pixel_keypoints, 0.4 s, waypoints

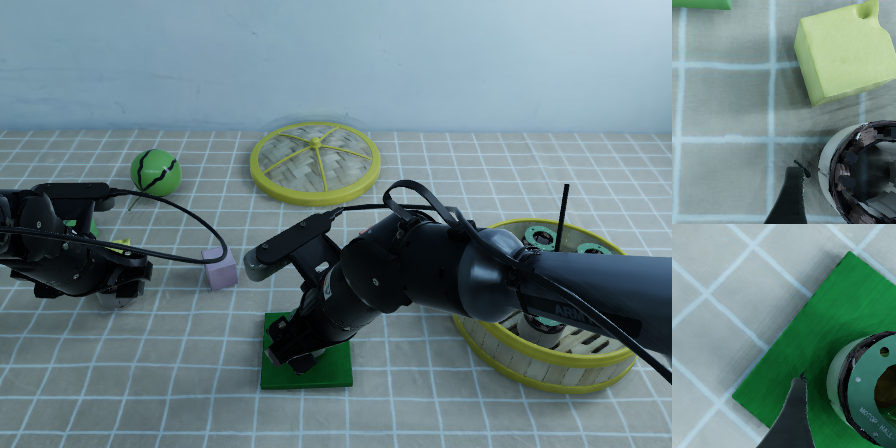R -31 117 569, -34 43 84, 72 -46 52, 63. L -276 74 635, 0 34 94, 100 1 0, 64. Camera 514, 1 -75 -67

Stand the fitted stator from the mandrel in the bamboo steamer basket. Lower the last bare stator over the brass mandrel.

R506613522438697517497631519 L234550520316591517245589517
